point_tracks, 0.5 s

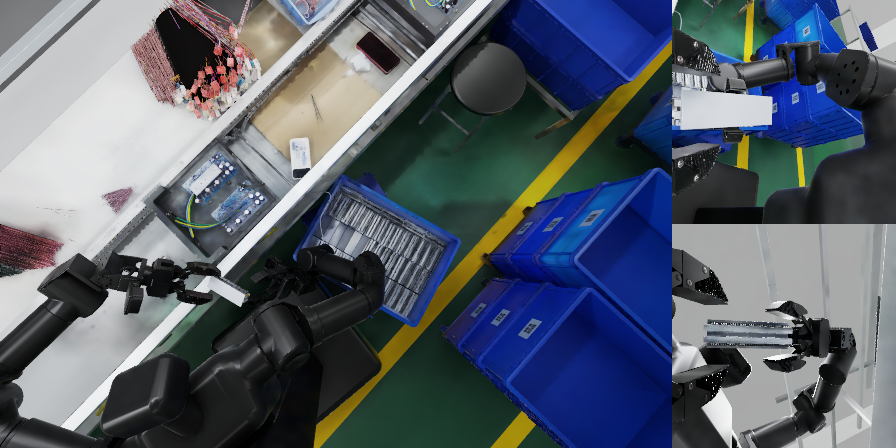R -245 187 957, -56 -2 -83, -42 87 26, 36. L -323 166 910, 85 23 46, -38 89 25, 38. Camera 1828, 0 -9 -100
0: (278.9, 284.6, 1.057)
1: (252.8, 281.9, 0.950)
2: (245.8, 298.0, 0.965)
10: (167.4, 278.7, 0.854)
11: (212.8, 294.8, 0.917)
12: (219.1, 276.5, 0.902)

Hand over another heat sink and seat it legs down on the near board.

0: (278.9, 284.7, 1.057)
1: (252.9, 281.8, 0.950)
2: (245.7, 298.1, 0.965)
10: (174.8, 261.3, 0.855)
11: (224.5, 262.9, 0.905)
12: (224.7, 255.6, 0.901)
